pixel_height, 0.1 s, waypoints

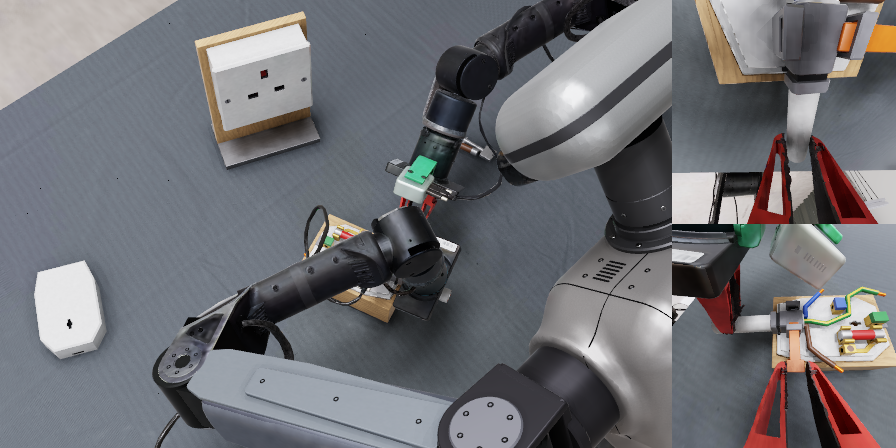R 102 1044 575, -33 69 -65, -89 1 46, 15. L 140 1062 489, 25 95 19, 43 -28 86, 19. Camera 1132, 0 87 49, 100 0 0

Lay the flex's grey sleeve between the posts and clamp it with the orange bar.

R404237088499499500485 L437290071501500500481
